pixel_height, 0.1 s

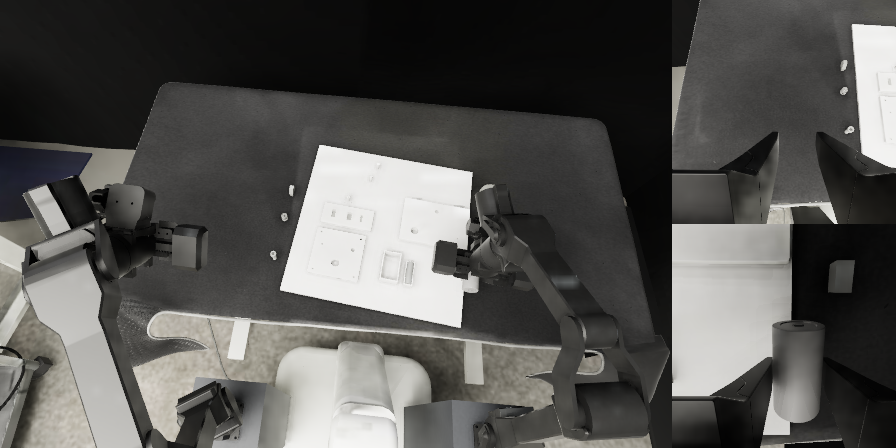R 291 798 265, 2 100 6, 98 -1 -20, 28. L -261 592 270, 9 77 63, 99 -1 -13, 25. Camera 854, 1 90 43, 100 -2 0

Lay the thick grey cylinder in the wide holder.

R439268061500500501494 L165229262500500500501
